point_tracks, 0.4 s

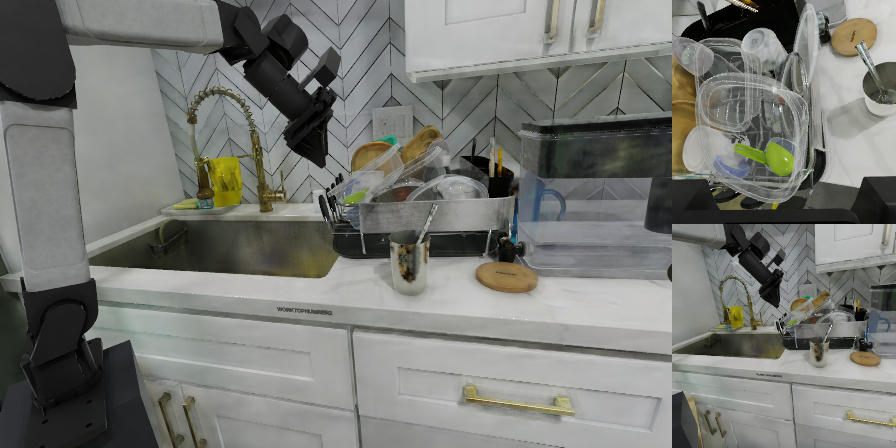R -29 -130 634, 69 56 45, -10 69 -72, 37. Camera 543, -8 -95 -32
0: (272.6, 113.0, 0.581)
1: (322.7, 149.5, 0.655)
2: (318.9, 165.4, 0.614)

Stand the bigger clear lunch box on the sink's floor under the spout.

0: (276.7, 116.1, 0.566)
1: (327.3, 151.8, 0.642)
2: (323.4, 169.5, 0.604)
